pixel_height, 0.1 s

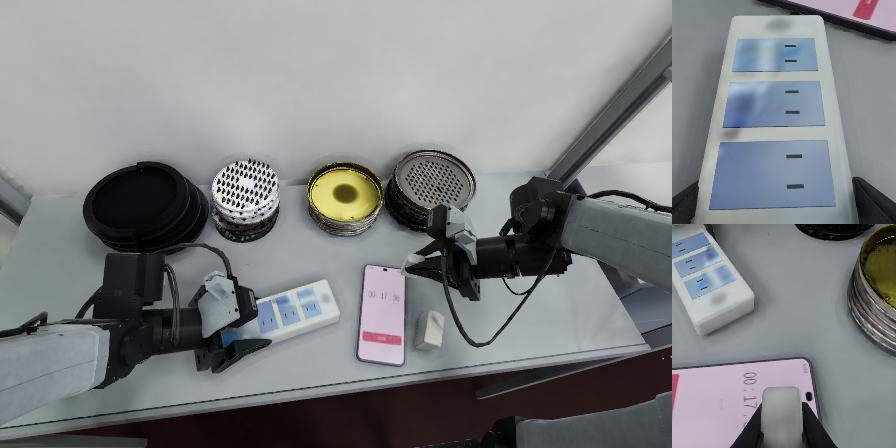R 152 472 237, -81 57 16, 20 1 98, 15. L -91 534 162, 78 56 28, 35 -2 -94, 67. Camera 561, 5 84 55, 100 -6 0

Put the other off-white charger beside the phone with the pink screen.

R432267080499507499485 L256320026499499502459
